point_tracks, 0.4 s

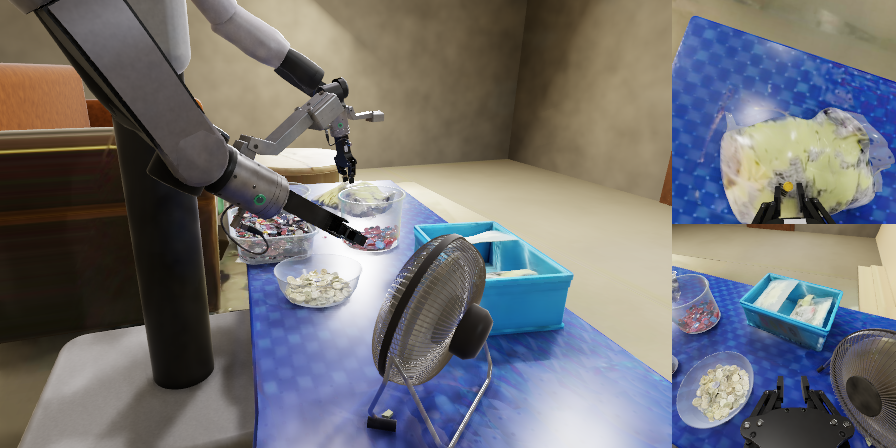R 22 16 636, 68 37 63, 55 29 -78, 22. L 37 -138 1366, 17 89 43, 53 29 -80, 20. Camera 396, 0 -95 -33
0: (288.2, 201.1, 0.561)
1: (343.4, 231.1, 0.652)
2: (360.7, 240.3, 0.620)
10: (341.8, 140.4, 1.315)
11: (351.9, 179.9, 1.350)
12: (344.6, 177.2, 1.383)

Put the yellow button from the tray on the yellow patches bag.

0: (288.3, 201.1, 0.561)
1: (343.6, 231.1, 0.652)
2: (360.5, 240.1, 0.620)
10: (342.8, 140.0, 1.313)
11: (353.3, 179.5, 1.348)
12: (346.0, 176.9, 1.380)
